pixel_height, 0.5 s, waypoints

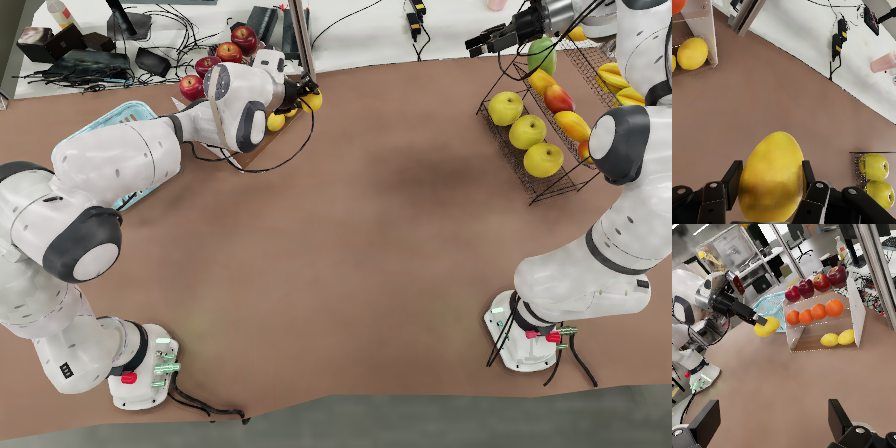R 320 728 794, -91 40 -8, 15 51 85, 89. L -91 830 737, 43 73 53, 75 -62 24, 56. Camera 1158, -2 92 40, 100 2 0

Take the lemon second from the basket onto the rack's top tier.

R424067423487511550500 L335079421501490464459
